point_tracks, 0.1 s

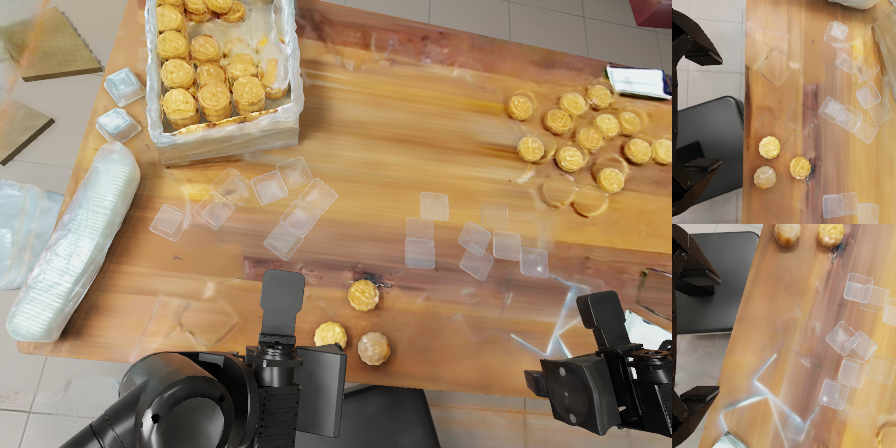R 369 251 741, -17 20 97, 97 -13 20, 104. L -90 204 631, -13 13 98, 99 12 11, 104. Camera 893, 15 -31 -94
0: (604.5, 381.1, 0.625)
1: (518.5, 377.5, 0.728)
2: (581.6, 363.2, 0.753)
10: (273.3, 381.8, 0.513)
11: (316.5, 366.9, 0.638)
12: (231.5, 359.9, 0.624)

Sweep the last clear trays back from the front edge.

done
